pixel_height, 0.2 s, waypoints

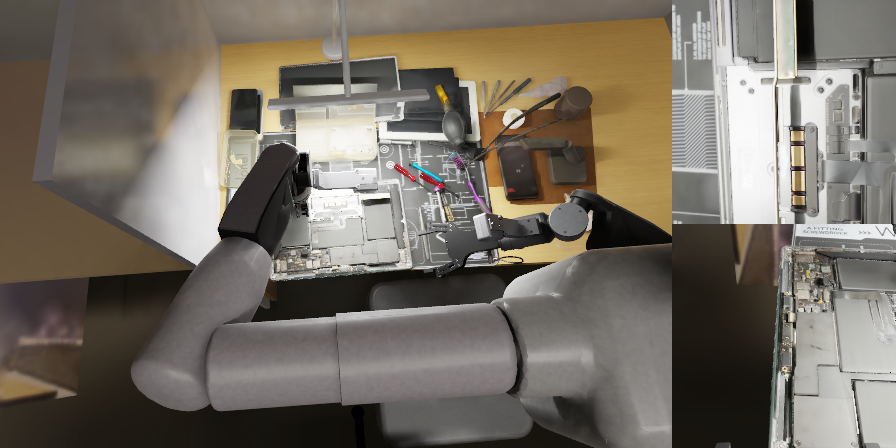R 186 809 187, -87 49 -9, -11 0 99, 70. L -71 853 313, 2 98 18, 8 18 -98, 10. Camera 899, 0 96 29, 100 0 0

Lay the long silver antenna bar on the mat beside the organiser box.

R428251090500500500501 L304194046501500500490
